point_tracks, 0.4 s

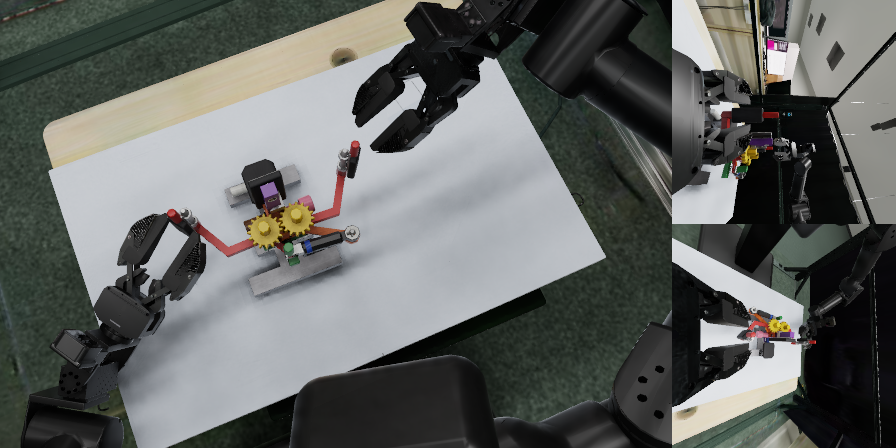R 47 -126 894, -65 54 54, -49 -84 25, 31. L -222 8 930, 52 -86 -2, 84 51 -16, 40. Camera 1046, 1 -28 -96
0: (435.2, 73.0, 0.829)
1: (380.1, 146.4, 0.887)
2: (361.5, 116.4, 0.900)
10: (135.7, 302.0, 0.932)
11: (196.2, 240.7, 0.925)
12: (162.0, 218.9, 0.935)

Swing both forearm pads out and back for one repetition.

0: (425.1, 81.0, 0.837)
1: (371.5, 153.0, 0.896)
2: (353.9, 125.0, 0.908)
10: (136.3, 302.5, 0.934)
11: (196.5, 241.4, 0.924)
12: (161.7, 219.2, 0.934)
